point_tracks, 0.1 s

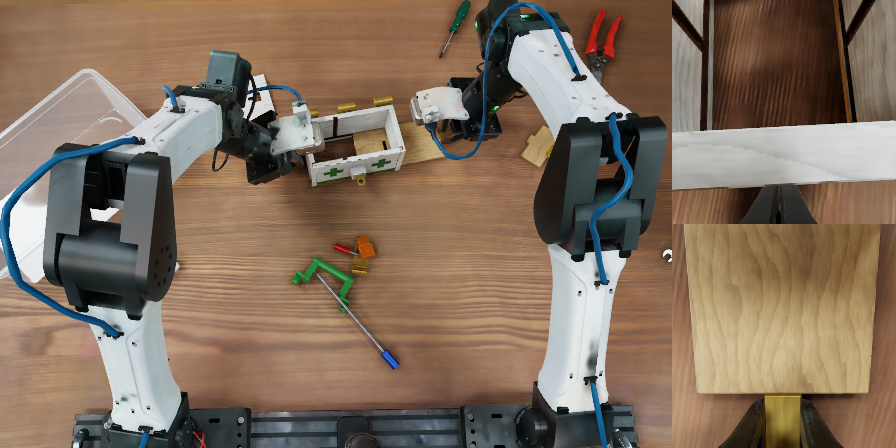R 191 -153 859, -29 34 89, -19 -94 30, 16. L -66 -102 841, 56 17 81, 15 94 -30, 0. Camera 786, 0 -31 -95
0: (488.2, 93.2, 0.752)
1: (451.7, 143.4, 0.854)
2: (446.1, 124.4, 0.864)
10: (245.2, 140.2, 0.744)
11: (297.1, 167.8, 0.838)
12: (295.6, 156.9, 0.844)

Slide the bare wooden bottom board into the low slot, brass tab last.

0: (486.8, 93.1, 0.749)
1: (451.1, 145.0, 0.849)
2: (445.5, 127.5, 0.860)
